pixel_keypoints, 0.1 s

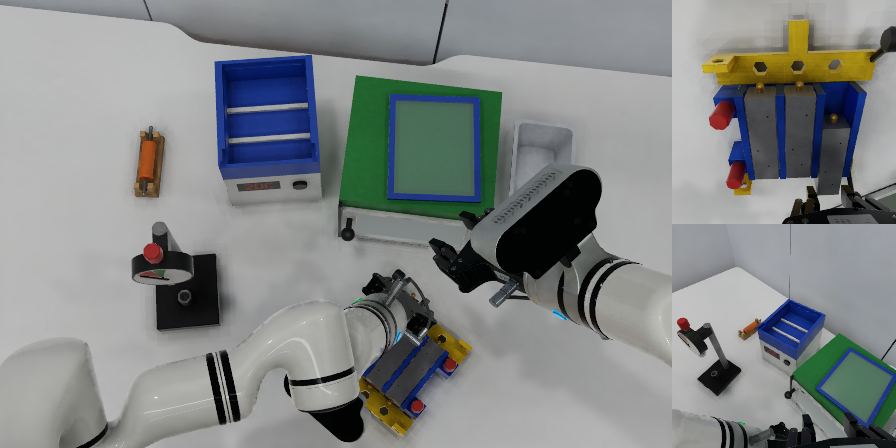R 115 12 792, -43 -21 88, 74 -64 21, 33. L 88 88 1005, 32 -9 94, -77 -61 20, 27. Camera 1025, 0 -32 -95

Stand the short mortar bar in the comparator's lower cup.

R703566500604543501639493499 L547644516556595515589636514
